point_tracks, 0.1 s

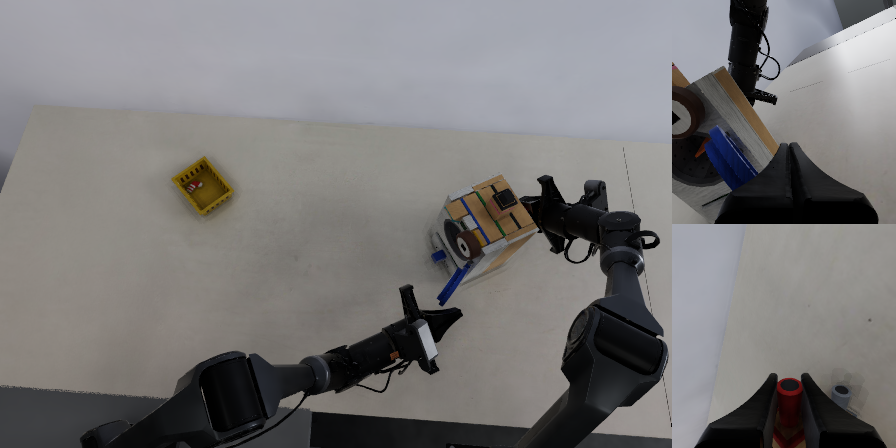R 392 -38 978, -33 -30 89, 33 85 41, 17. L 210 162 857, 90 -34 26, 31 94 15, 0. Camera 966, 0 -39 -92
0: (572.1, 223.3, 0.870)
1: (525.5, 197.7, 0.970)
2: (528.4, 213.4, 0.985)
10: (394.8, 341.3, 0.825)
11: (454.5, 319.3, 0.858)
12: (451.4, 309.2, 0.855)

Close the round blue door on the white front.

0: (570.7, 223.2, 0.872)
1: (524.8, 201.3, 0.975)
2: (526.5, 209.7, 0.983)
10: (394.2, 342.4, 0.831)
11: (453.0, 320.6, 0.866)
12: (450.0, 310.6, 0.863)
